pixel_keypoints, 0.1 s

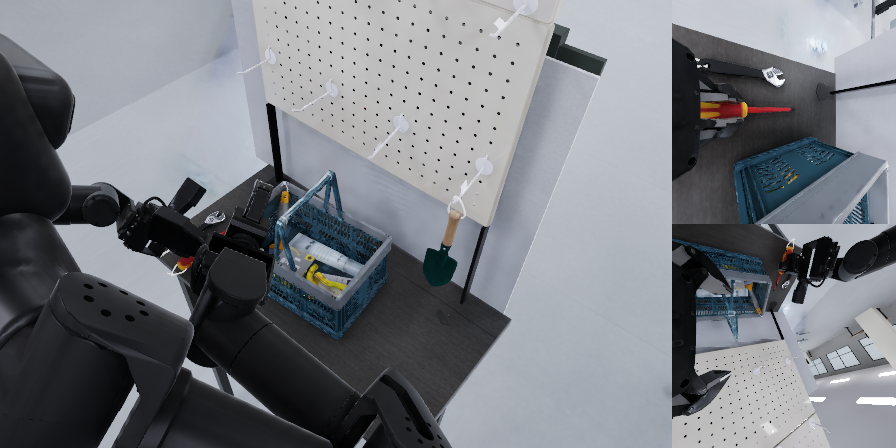R -138 -25 888, 1 -48 88, 43 -79 -44, 106. L -307 54 1266, 39 23 89, 75 49 -45, 24. Camera 1013, 0 -66 -75

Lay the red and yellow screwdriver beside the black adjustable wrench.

R404533500401524501431430500 L338521506374540510369533501
